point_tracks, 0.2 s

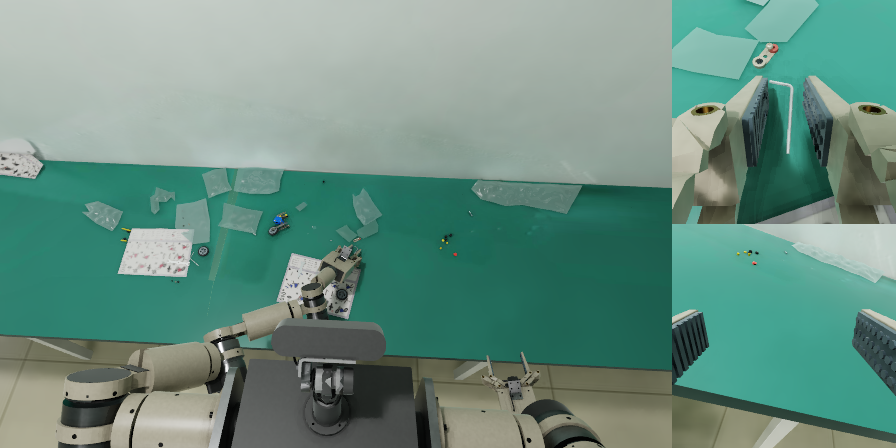R 448 350 1127, 6 -65 76, 96 -18 -23, 76. L 59 88 1382, 39 -27 88, 86 45 -24, 21. Camera 1274, 0 -48 -88
0: (516.4, 399.1, 1.036)
1: (485.8, 357.5, 1.138)
2: (523.5, 353.7, 1.116)
10: (339.8, 264.1, 1.277)
11: (359.4, 253.9, 1.377)
12: (348.5, 248.1, 1.387)

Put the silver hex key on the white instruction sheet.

10: (339.8, 264.0, 1.277)
11: (359.0, 253.7, 1.377)
12: (348.9, 248.3, 1.387)
